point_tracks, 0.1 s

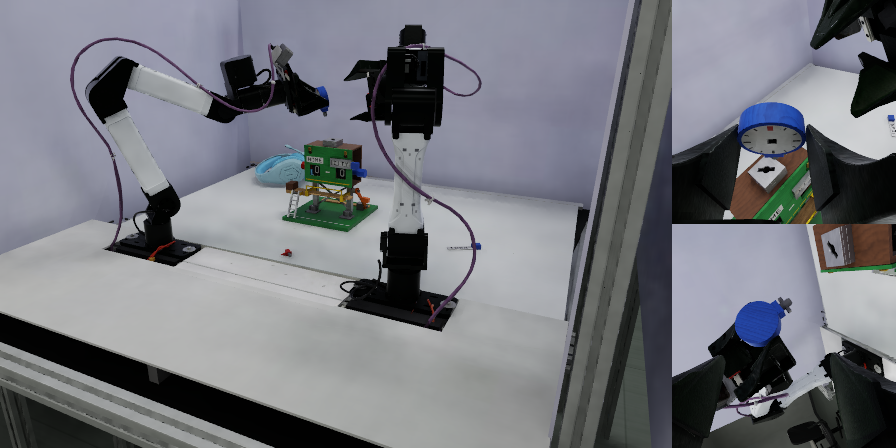R 43 -300 1282, -52 8 85, 15 99 -1, 90. L -39 -316 1325, 94 -29 17, 31 52 -80, 53. Camera 513, 0 -93 -36
0: (384.1, 82.9, 1.180)
1: (350.8, 75.6, 1.283)
2: (357.5, 121.1, 1.282)
10: (273.6, 108.2, 1.304)
11: (324.7, 100.7, 1.296)
12: (316.1, 90.9, 1.355)

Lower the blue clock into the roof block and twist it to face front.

0: (387.4, 83.2, 1.188)
1: (365.8, 76.7, 1.305)
2: (364.8, 121.2, 1.295)
10: (283.4, 105.7, 1.348)
11: (332.6, 105.2, 1.347)
12: (327.6, 101.0, 1.399)
